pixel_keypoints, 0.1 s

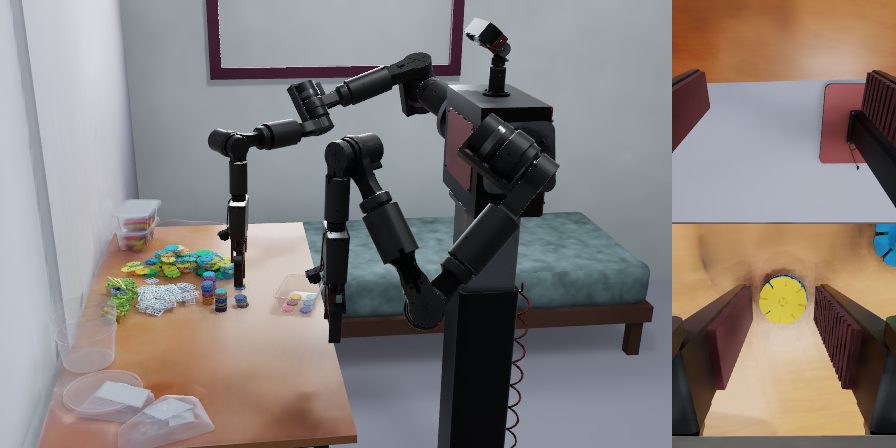R -259 143 2008, -3 94 34, -1 -34 94, 38. L -8 212 1487, -4 93 35, -10 -35 93, 86. Camera 855, 0 -94 -34

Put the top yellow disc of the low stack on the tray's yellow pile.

R404518500403588499405573502 L498577500493640500499679500
